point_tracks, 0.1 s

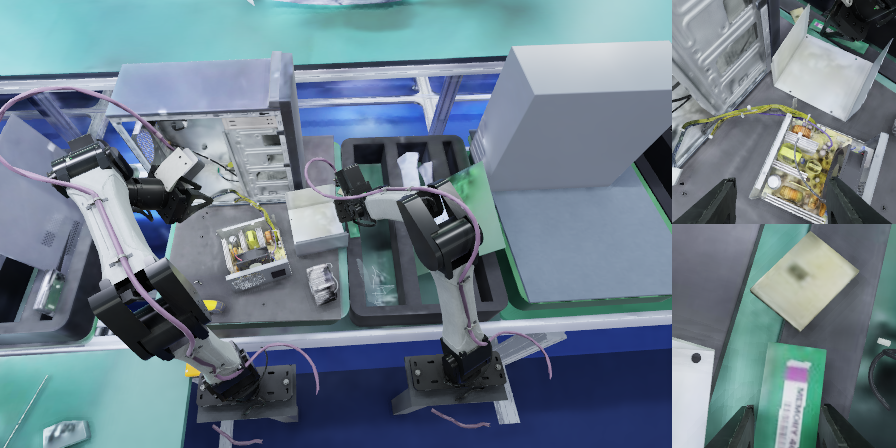R 38 -48 1052, -14 -3 99, 95 -28 13, 28. L -273 -59 742, 54 -6 84, 67 64 -39, 39. Camera 1001, 0 -50 -86
0: (357.8, 206.3, 0.933)
1: (341.5, 209.4, 1.049)
2: (357.4, 204.9, 1.055)
10: (142.1, 194.0, 0.641)
11: (208.4, 203.8, 0.730)
12: (193.1, 186.0, 0.753)

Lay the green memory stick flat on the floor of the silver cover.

0: (365.1, 200.2, 0.903)
1: (343.0, 207.9, 1.012)
2: (356.1, 200.6, 1.024)
10: (142.2, 193.9, 0.641)
11: (208.6, 203.8, 0.730)
12: (193.0, 185.8, 0.754)
